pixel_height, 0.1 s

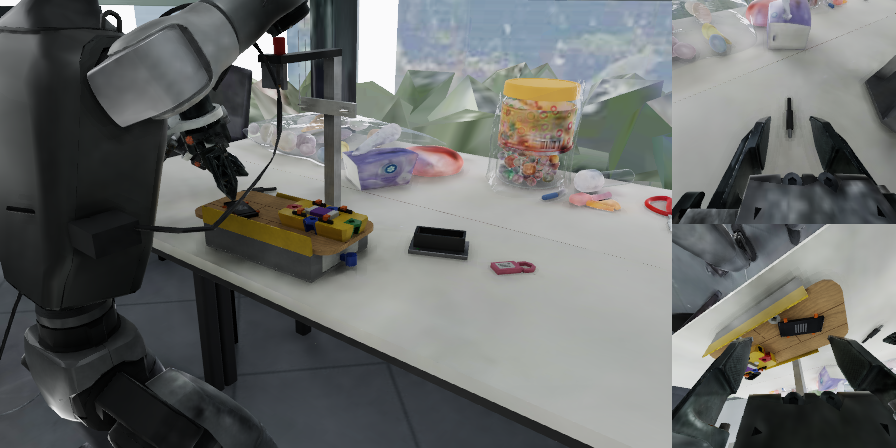R -163 250 761, 24 96 16, -40 -5 92, 83. L -183 308 1019, 81 53 24, 28 0 -96, 42. Camera 359, 0 38 92, 100 0 0

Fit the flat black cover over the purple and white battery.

R228182105500495494501 L241169051500500500501
